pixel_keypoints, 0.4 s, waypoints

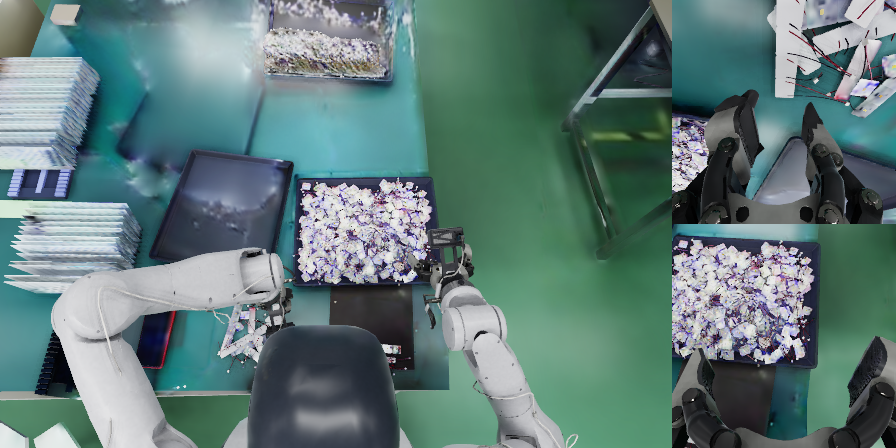R 227 64 1065, -11 -52 85, 99 -10 7, 121. L -154 203 1185, 4 41 91, -98 21 -5, 35. Camera 1220, 0 -41 -91

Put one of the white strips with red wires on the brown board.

L433600504430621503448617504
